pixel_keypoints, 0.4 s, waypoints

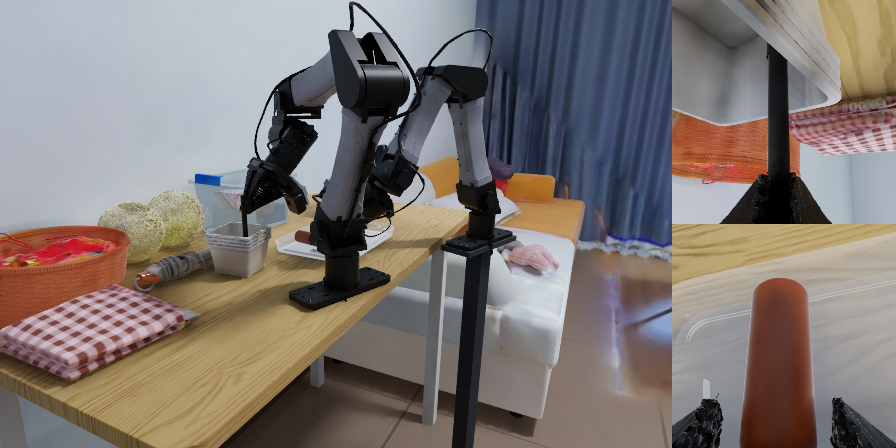R -36 35 1101, -70 46 55, 60 -3 80, 49. L -170 -33 915, -58 80 -16, 58 26 -77, 11. Camera 349, 0 -96 -26

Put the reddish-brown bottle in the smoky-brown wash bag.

R522486500474526496495522502 L449404498414477500410474492
